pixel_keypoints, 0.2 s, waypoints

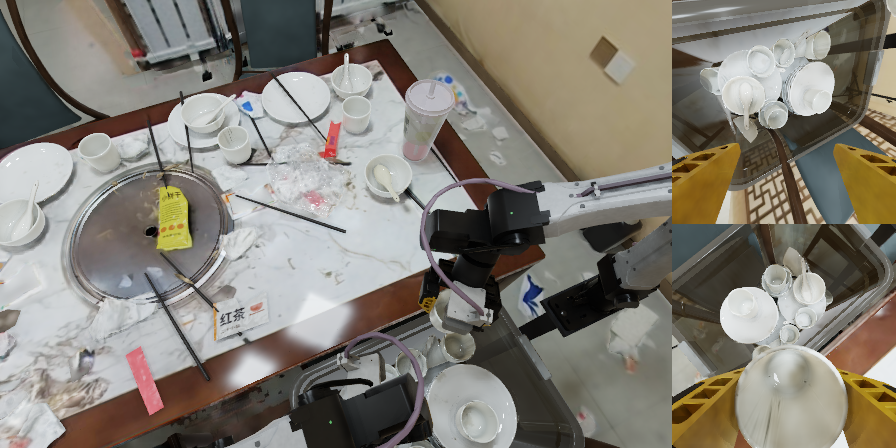R 208 160 698, -16 82 55, -95 -27 13, 72. L 84 317 628, 41 38 83, 90 -33 -29, 93. Camera 1100, 0 -47 -88

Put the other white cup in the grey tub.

R643590527647667528605660517 L525797500586782499519801501
